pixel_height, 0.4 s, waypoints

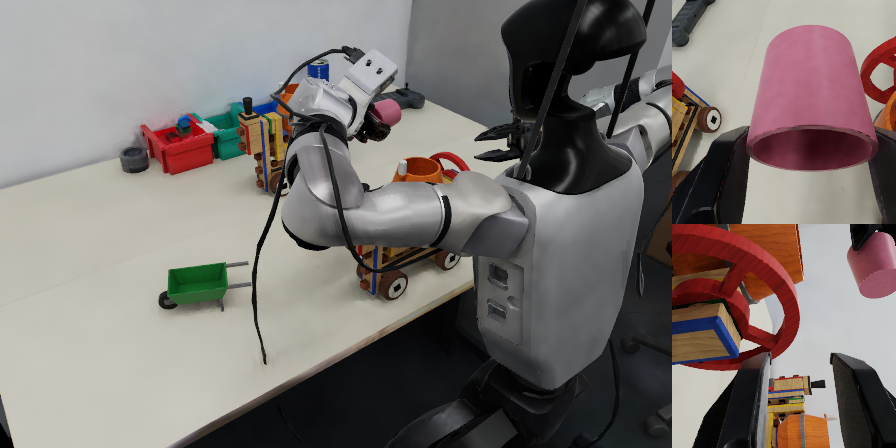R 238 416 826, -96 7 -29, -11 -98 15, 26. L 55 349 777, 49 46 74, 68 34 -65, 47. Camera 625, 0 57 82, 100 0 0

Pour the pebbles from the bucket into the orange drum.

R482148209500500500500 L328154244477488536455
